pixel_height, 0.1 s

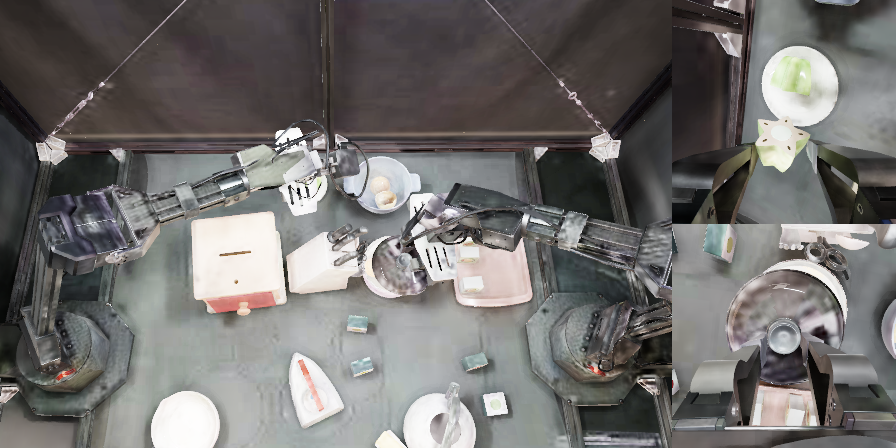R 137 924 315, -19 98 -4, -19 1 98, 27. L -88 946 488, -14 92 38, 21 40 -89, 40. Camera 1036, 1 92 38, 100 -1 0

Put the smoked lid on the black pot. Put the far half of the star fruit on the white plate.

R408257115501500501473 L286172099502499498460
